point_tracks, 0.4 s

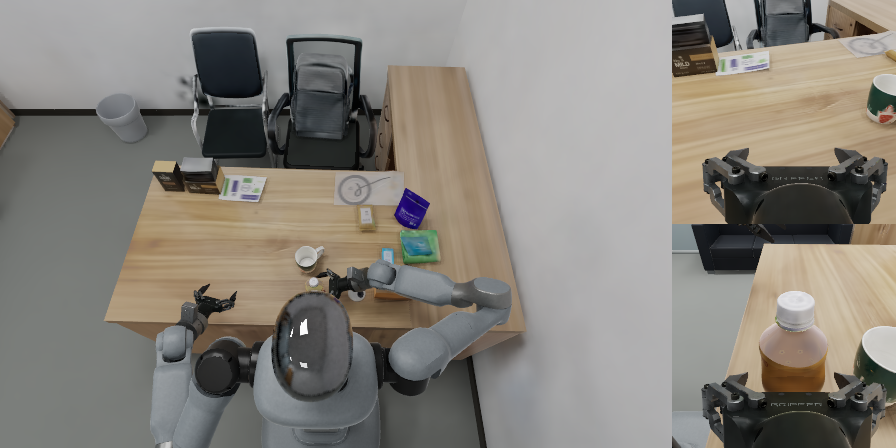R -85 256 1359, -82 27 50, 1 -87 48, 101. L -407 229 1286, 18 -40 90, 97 24 -9, 102. Camera 1405, 2 -48 -88
0: (339.8, 285.3, 1.299)
1: (313.2, 306.7, 1.330)
2: (314.5, 276.0, 1.388)
10: (206.7, 307.6, 1.178)
11: (239.4, 291.7, 1.281)
12: (207.7, 283.1, 1.291)

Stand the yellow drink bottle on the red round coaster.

0: (355.3, 280.7, 1.255)
1: (327.5, 303.0, 1.287)
2: (328.3, 271.3, 1.346)
